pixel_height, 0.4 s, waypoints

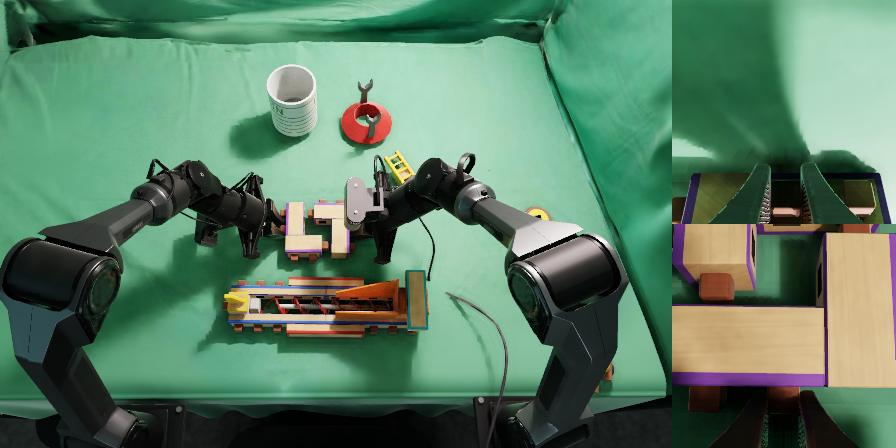R 50 831 334, -50 86 0, 1 0 100, 13. L -93 832 334, 51 86 1, -1 0 100, 13. Camera 851, 1 92 38, 100 -1 0

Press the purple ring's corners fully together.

R358228027500500499487 L278229022500500501487
